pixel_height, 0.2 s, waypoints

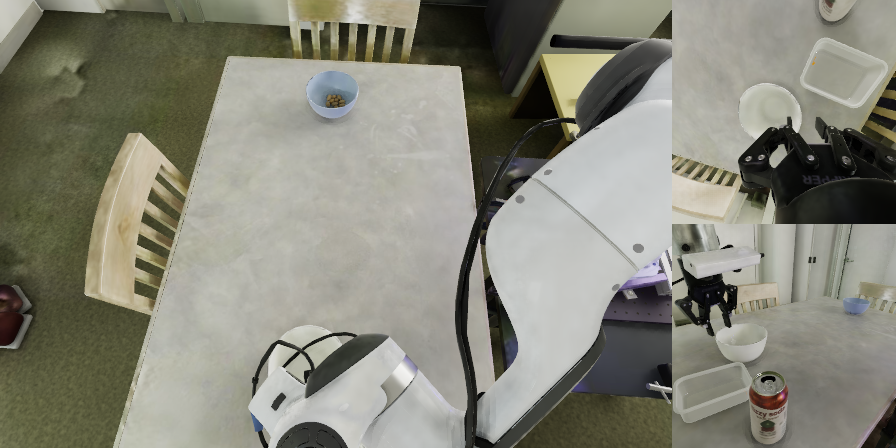R -31 720 11, -2 99 14, 12 14 -98, 46. Camera 852, 0 89 46, 100 0 0

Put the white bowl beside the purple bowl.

R312411107500501500501
